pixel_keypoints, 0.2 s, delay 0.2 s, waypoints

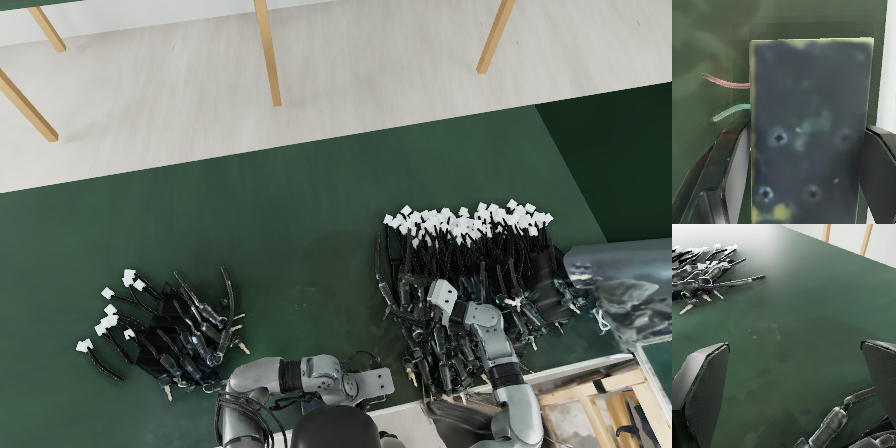R 135 147 913, -90 -24 36, 39 -82 43, 69. L 59 372 977, 35 38 86, 19 87 -46, 50. Camera 1054, 1 -45 -89

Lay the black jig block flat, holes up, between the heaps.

R623632500557636497572574500 L508744504527757514524738494
